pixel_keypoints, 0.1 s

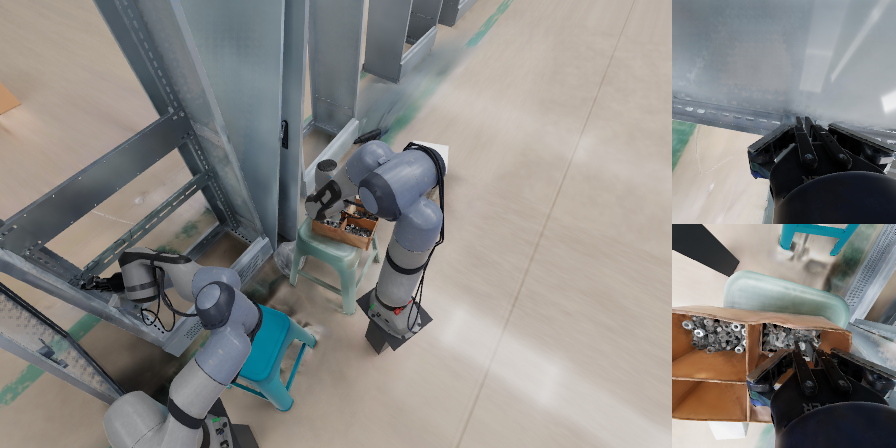R -43 -18 1372, -4 54 84, -97 -21 9, 19. L -899 226 1146, -99 13 5, -10 -42 -90, 13. Camera 1208, 0 -54 -84

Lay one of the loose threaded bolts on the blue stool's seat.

R490470500493494501488493499 L284587500251593505255595495
